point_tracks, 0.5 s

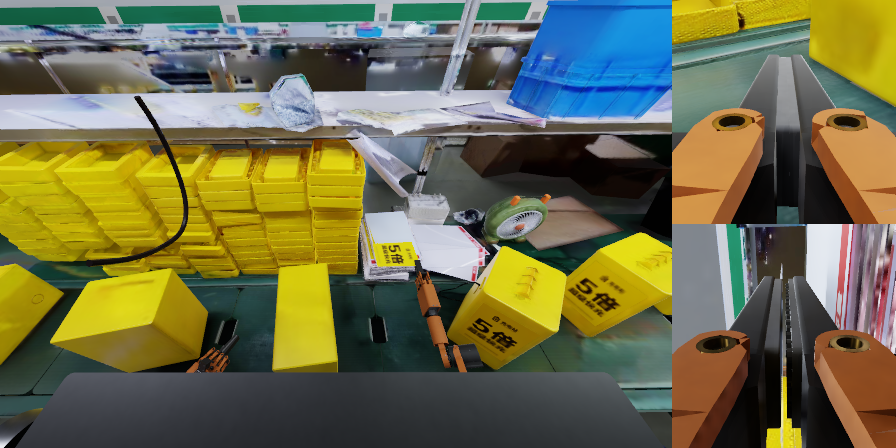R 319 158 891, 0 -71 70, 0 70 71, 1. L -346 396 777, 43 -47 77, 90 31 -31, 0. Base. Camera 921, -1 -71 -70
0: (425.9, 292.9, 0.806)
1: (418.2, 262.9, 0.883)
2: (416.8, 266.0, 0.898)
10: (203.6, 374.8, 0.684)
11: (236.6, 341.6, 0.774)
12: (232.2, 338.9, 0.780)
base: (0.000, 0.000, 0.000)

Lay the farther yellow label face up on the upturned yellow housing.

0: (432.8, 305.0, 0.719)
1: (422.2, 270.7, 0.796)
2: (420.7, 273.8, 0.810)
10: (203.5, 374.7, 0.684)
11: (236.6, 341.6, 0.774)
12: (232.2, 338.9, 0.780)
